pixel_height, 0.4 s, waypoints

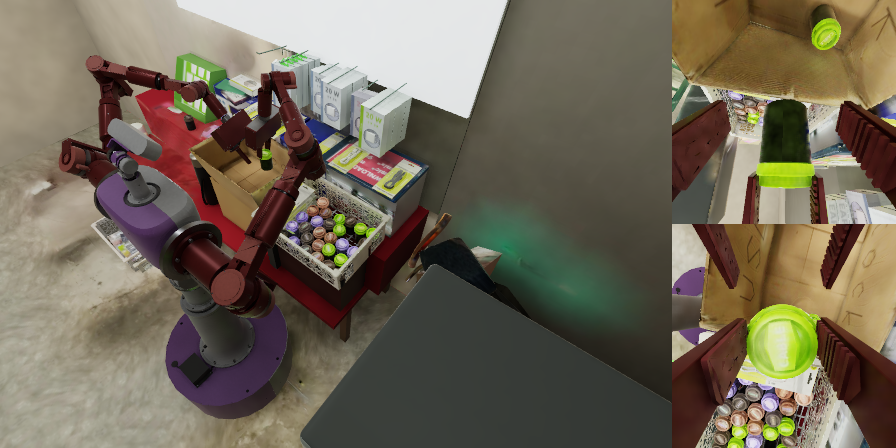R -273 827 1073, -18 98 10, 46 0 89, 43. L -319 864 1096, 55 78 -29, 47 0 88, 71. Camera 1137, 0 76 65, 100 0 0

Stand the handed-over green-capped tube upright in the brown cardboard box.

R260151310500502501489 L254155273500500500499
